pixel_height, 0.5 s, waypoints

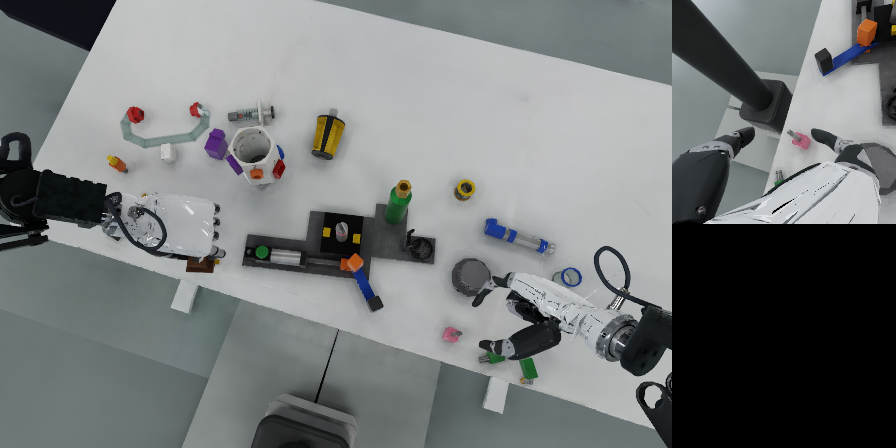R 182 631 43, -68 69 -25, -1 34 94, 50, tips 0 94 197, -1 172 206, -11 117 143, -31 122 144, -48 129 144. L -225 689 145, -3 97 -24, 100 3 0, 29, tips 26 102 198, 28 161 207, 31 119 145, 50 121 142, 66 128 140. Camera 760, -2 96 27, 100 2 0

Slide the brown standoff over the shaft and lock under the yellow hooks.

R481322129500500500505t500500500i500500500 L309223151501454500471t500500500r500500500
